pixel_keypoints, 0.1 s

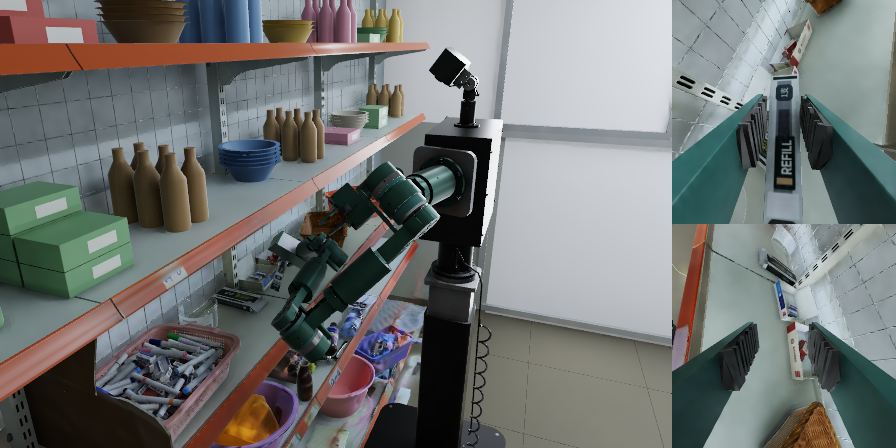R -31 12 1783, -75 64 -20, -67 -72 18, 43. L -156 112 1540, -37 23 90, 83 51 21, 26. Camera 779, 0 -94 -34

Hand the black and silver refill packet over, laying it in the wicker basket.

R515475493498518493484496493 L463541507455554505450549509
